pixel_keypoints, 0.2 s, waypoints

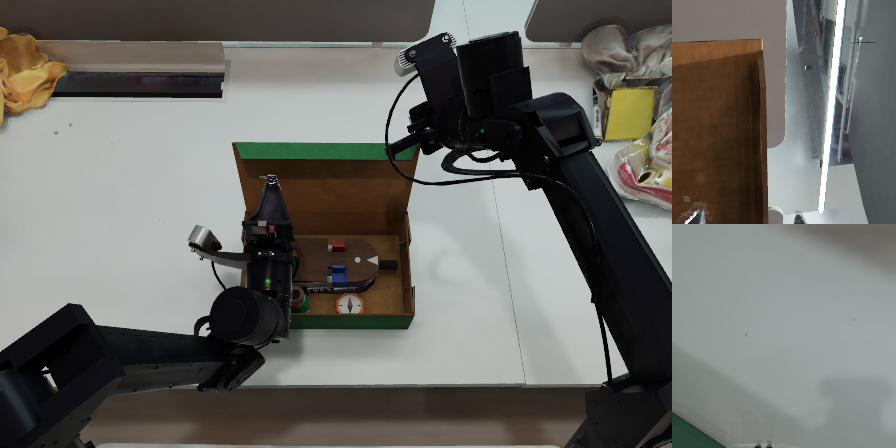R 103 -140 718, -37 -20 91, 86 -45 25, 0. L -83 -44 716, -1 -96 29, 2 -29 -96, 24. Camera 848, 1 -46 -89

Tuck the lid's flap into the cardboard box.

R603333514551337514563329514 L415601486418458497421474491
